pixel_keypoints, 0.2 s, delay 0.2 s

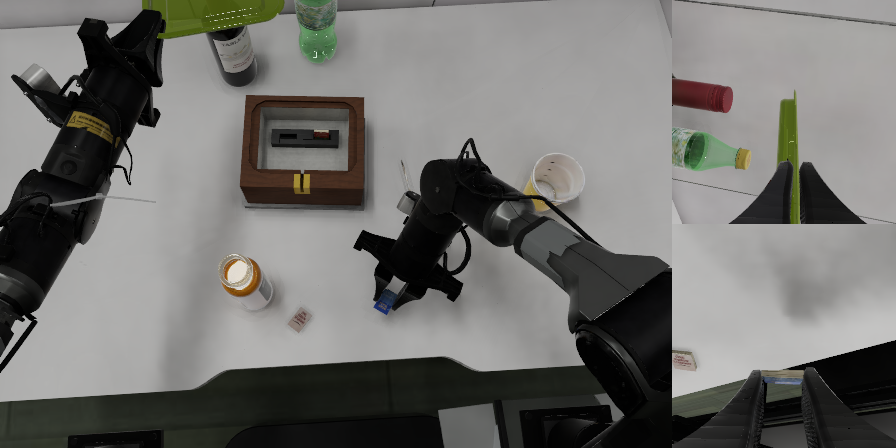R 73 96 797, -28 64 71, 88 48 -8, 19. L -195 -208 613, 26 -89 38, -8 -41 -91, 3. Camera 862, 0 -26 -97

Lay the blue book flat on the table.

R580531596525608553539627553 L268345500311194503318214496
